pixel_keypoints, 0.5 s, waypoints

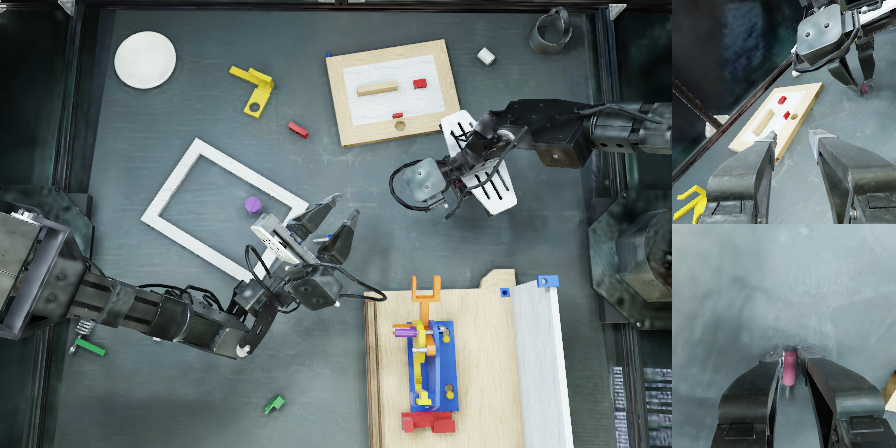R 188 -59 872, -13 27 95, -42 -89 19, 9. L 10 -22 763, 65 -72 24, 64 69 33, 24. Camera 857, 0 -20 -98

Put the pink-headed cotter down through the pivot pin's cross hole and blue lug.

R657380457626444460621423461 L462560534529483532507446531
